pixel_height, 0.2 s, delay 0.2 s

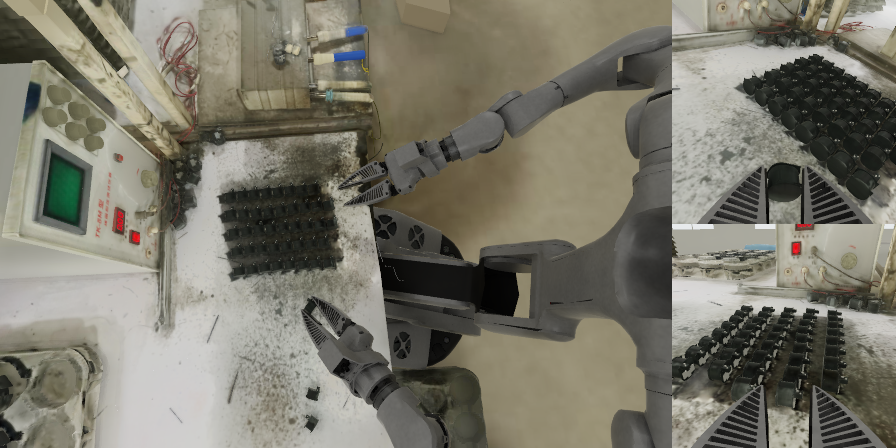R 28 833 281, -88 39 -29, -31 0 95, 37. L -52 825 15, -55 58 60, 60 -22 77, 29. Camera 885, 0 97 24, 100 0 0

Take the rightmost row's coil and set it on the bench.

R348195052500500500501 L311310025492500508479
